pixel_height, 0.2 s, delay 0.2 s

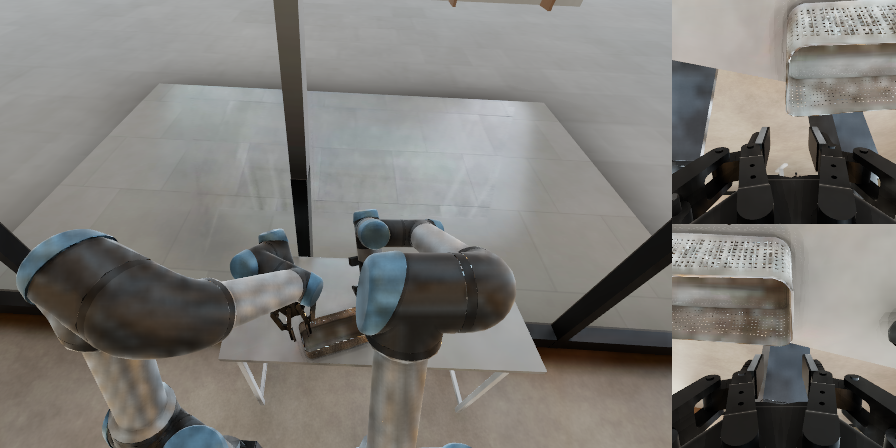R 146 890 477, 14 74 -66, 95 8 29, 34. L -79 891 401, 28 74 -62, 94 -8 32, 34. Camera 1003, 2 73 68, 100 -3 0

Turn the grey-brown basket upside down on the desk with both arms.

R376315078500501500501 L301337077500501501501
